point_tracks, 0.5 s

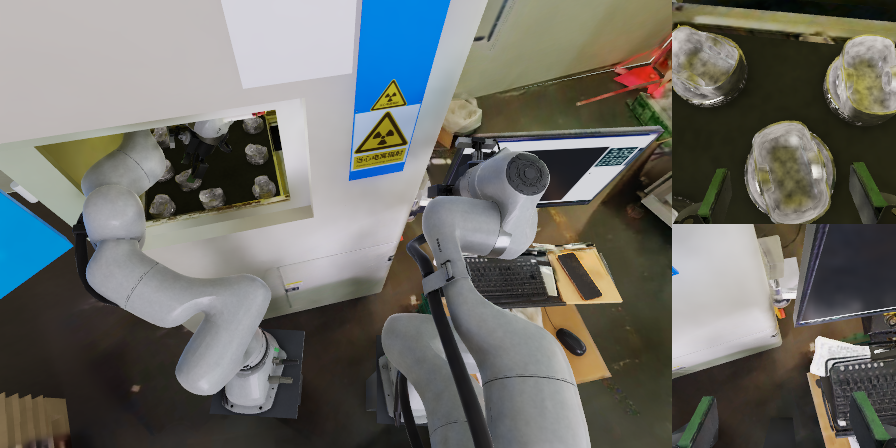R 293 -71 889, -1 2 100, 100 3 1, 86. L -505 -176 1206, -60 61 51, -41 -79 46, 80. Camera 1365, 2 -48 -88
0: (472.0, 190.4, 0.769)
1: (432.0, 195.1, 0.888)
2: (474.0, 196.5, 0.889)
10: (201.5, 146.4, 1.144)
11: (184.0, 161.6, 1.229)
12: (190.5, 182.9, 1.182)

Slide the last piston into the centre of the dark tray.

10: (201.4, 150.6, 1.159)
11: (184.3, 165.5, 1.243)
12: (190.7, 186.5, 1.197)
